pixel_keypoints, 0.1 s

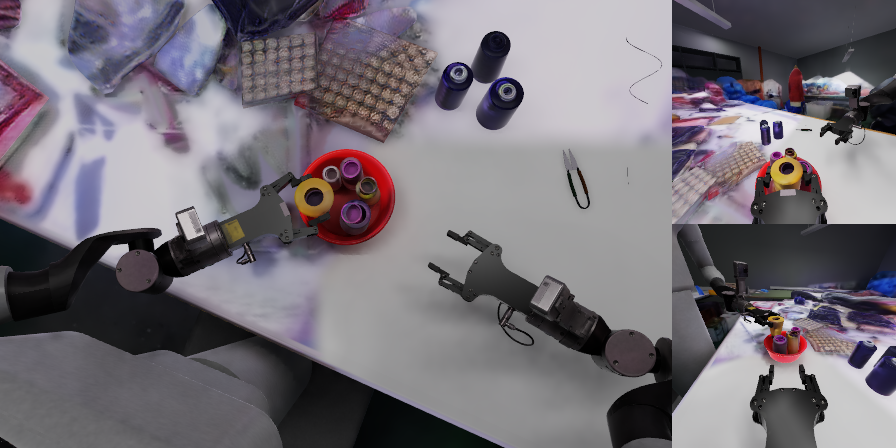R 163 44 746, -82 -49 29, 52 -85 5, 47. L -37 -36 757, 91 -40 10, 42 90 -15, 57. Camera 856, -5 -15 -99

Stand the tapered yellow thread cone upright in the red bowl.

R687610500599576500624513500 L402514507485492509468439505
